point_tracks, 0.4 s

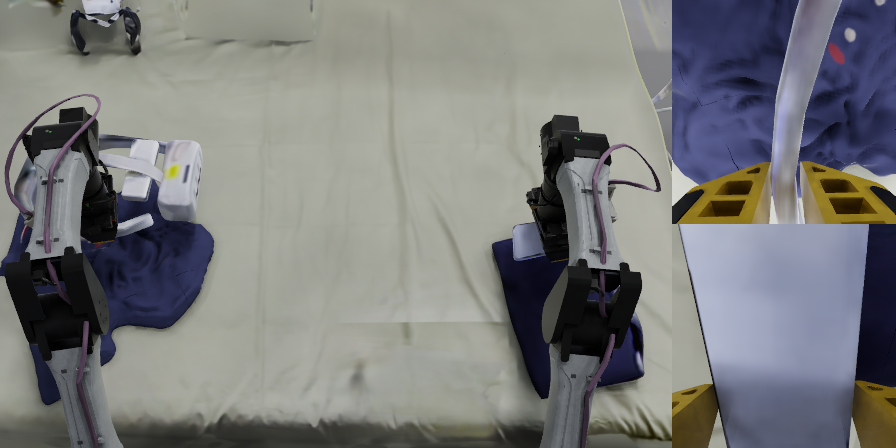R 375 18 1180, 15 52 84, 12 84 -53, 68. L -398 10 1160, -5 52 85, -21 -84 50, 14. Camera 1119, 2 -55 -83
0: (558.5, 196.7, 1.079)
1: (542.3, 213.5, 1.204)
2: (557.1, 256.0, 1.156)
10: (87.0, 190.6, 1.058)
11: (104.9, 221.2, 1.169)
12: (105.5, 238.0, 1.152)

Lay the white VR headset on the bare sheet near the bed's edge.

0: (538.5, 202.8, 1.047)
1: (523.6, 225.3, 1.164)
2: (532.7, 249.5, 1.141)
10: (121.1, 202.0, 1.043)
11: (139.1, 235.8, 1.150)
12: (135.7, 245.8, 1.140)
